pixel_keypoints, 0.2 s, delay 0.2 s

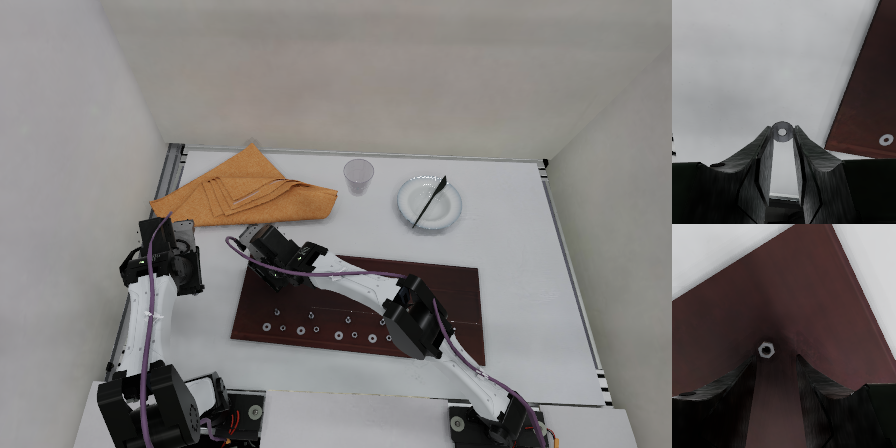R -157 131 1049, -50 11 86, 57 -71 42, 31. L -325 142 942, -6 10 99, 99 -12 7, 19. Camera 995, 0 -51 -86

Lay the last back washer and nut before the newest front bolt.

R456579504428591500442565504 L337595477361588479349590481
